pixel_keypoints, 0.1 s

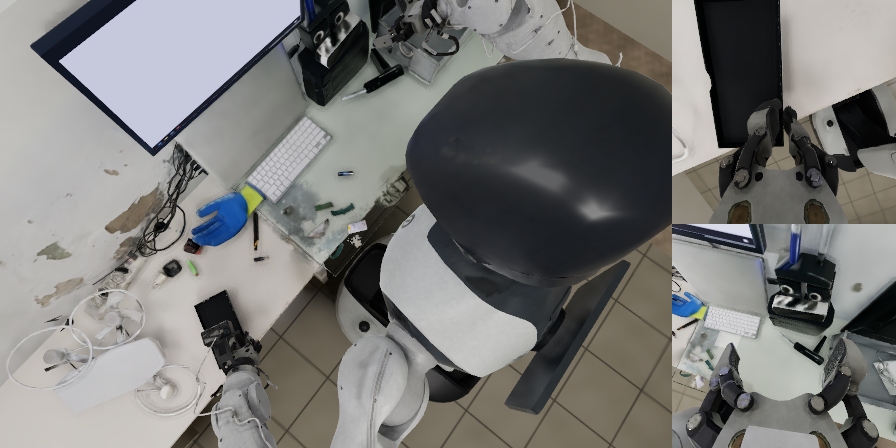R 110 -462 754, -74 -20 64, 43 -88 21, 120. L -248 308 888, -24 -30 92, 90 -44 9, 2. Camera 983, 0 -22 -98

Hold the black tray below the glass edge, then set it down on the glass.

R594193504538235510554185498 L411716499415667498410671499
